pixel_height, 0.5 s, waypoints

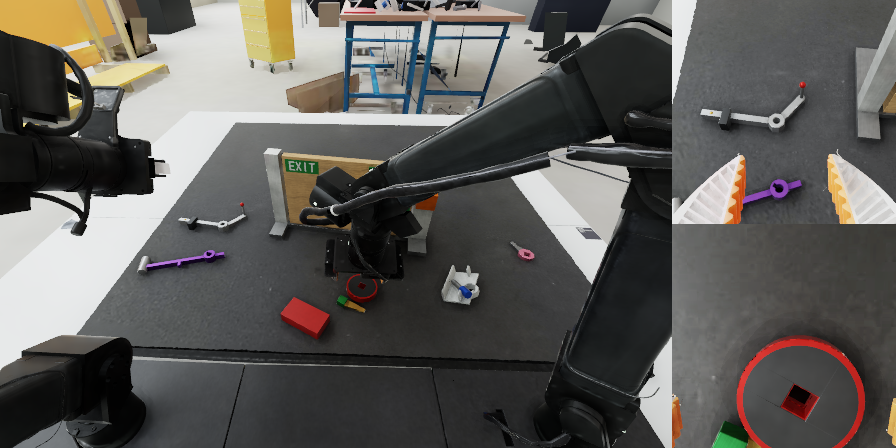R 46 438 366, -2 96 27, 100 3 -4, 84. L -273 222 389, 4 52 85, 100 1 -5, 32. Camera 487, 0 65 76, 100 0 0

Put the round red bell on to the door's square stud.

R361286015498500498500 L151169265500500500501
